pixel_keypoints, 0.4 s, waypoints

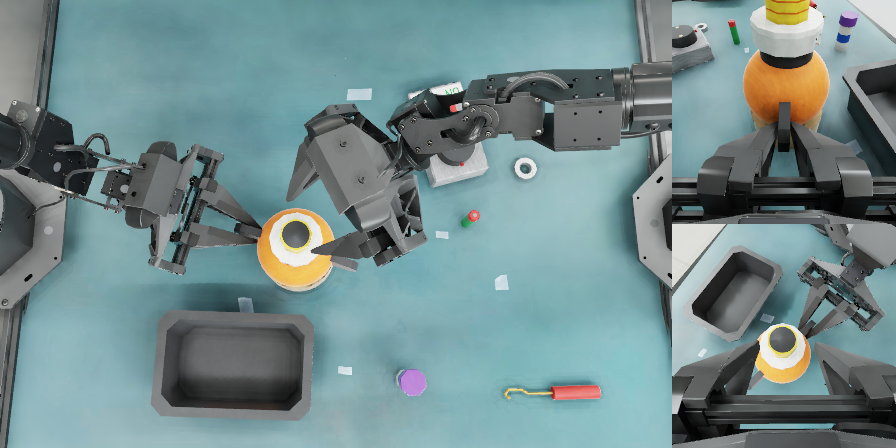R -26 -5 594, -69 44 58, -46 -88 11, 54. L -108 10 721, 88 32 36, -28 94 -18, 10. Camera 781, 2 -20 -98

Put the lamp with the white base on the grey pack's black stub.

R552426546486558542453461544 L317463500410523501415501499
